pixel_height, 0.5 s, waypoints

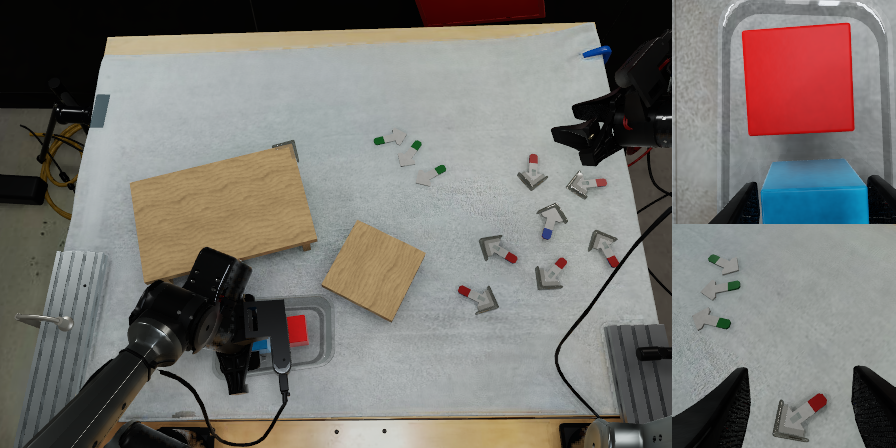R 313 694 413, -60 68 43, 67 13 73, 50. L -133 812 136, 26 96 3, 13 0 -99, 50. Camera 837, -2 93 36, 100 2 0

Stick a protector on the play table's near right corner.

R572123143500500500501 L261320113503510503501
